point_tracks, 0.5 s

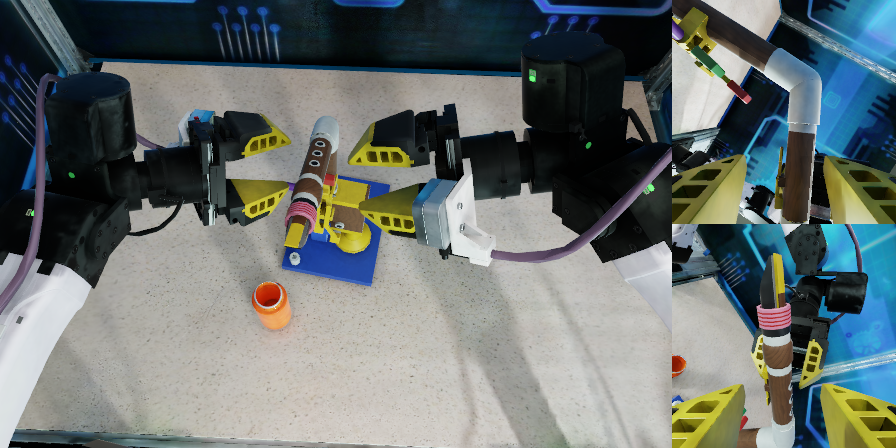R 28 -39 482, -97 11 23, -22 -79 -57, 48. L -61 -63 556, 90 -15 40, 10 -83 -55, 50. Camera 826, 1 -43 -90
0: (500.7, 164.7, 0.455)
1: (373.1, 212.0, 0.502)
2: (359.1, 150.3, 0.463)
10: (162.1, 178.2, 0.508)
11: (280.0, 134.8, 0.536)
12: (277.2, 192.9, 0.575)

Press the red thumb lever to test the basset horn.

0: (500.7, 164.6, 0.456)
1: (373.1, 211.9, 0.502)
2: (359.1, 150.5, 0.463)
10: (142.4, 176.9, 0.490)
11: (266.5, 132.3, 0.513)
12: (264.6, 191.1, 0.555)
